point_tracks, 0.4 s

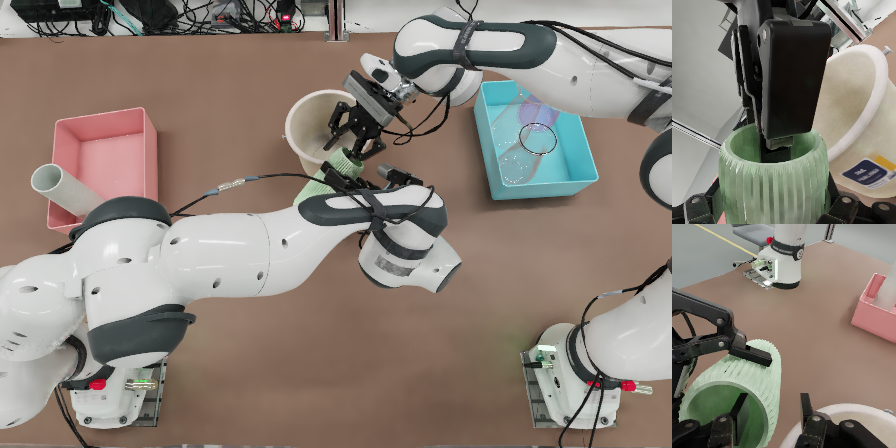R 1 -154 924, -63 64 44, -65 -75 16, 44. L 1 -119 931, -56 -61 56, 64 12 76, 73. Camera 1057, -2 -35 -94
0: (372.8, 112.8, 0.871)
1: (345.8, 164.7, 0.919)
2: (326.9, 143.5, 0.929)
10: (368.9, 201.7, 0.863)
11: (349.3, 174.5, 0.966)
12: (322.3, 165.6, 0.895)

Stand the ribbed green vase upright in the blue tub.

0: (373.7, 112.6, 0.869)
1: (346.8, 164.5, 0.918)
2: (327.9, 143.5, 0.928)
10: (368.9, 201.6, 0.863)
11: (343.7, 172.7, 0.951)
12: (328.5, 167.6, 0.911)
